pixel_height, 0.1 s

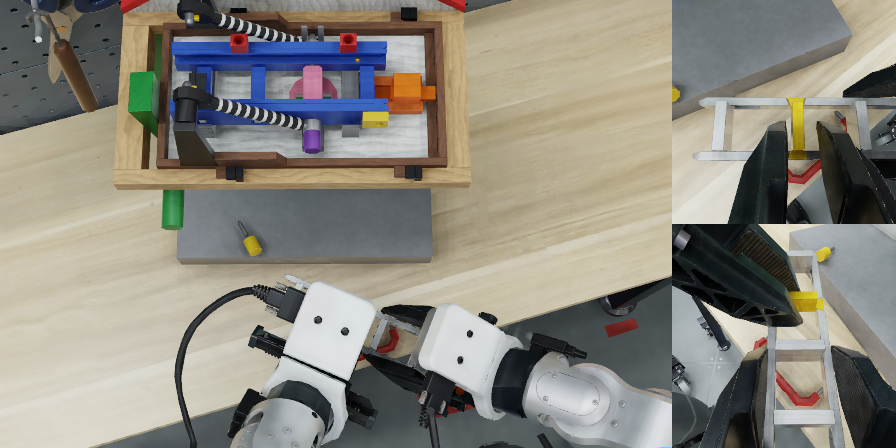R 40 735 105, -82 46 34, 38 -1 92, 35. L 2 727 114, 26 71 66, 92 2 -39, 17. Camera 791, 0 96 26, 100 0 0

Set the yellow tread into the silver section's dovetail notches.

R385338057500500500465 L337326066500499500501
